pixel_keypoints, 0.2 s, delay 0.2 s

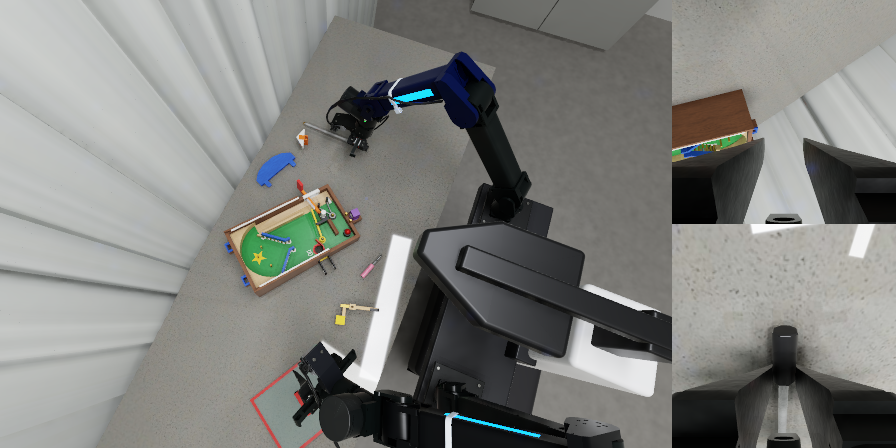R 71 -262 1057, -14 21 97, -40 88 -25, 19. L -71 306 686, -71 -11 69, -65 47 -60, 30. Camera 962, 0 -28 -96

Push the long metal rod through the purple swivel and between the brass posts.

R532347477525372477522380481 L508756500459727503474704497
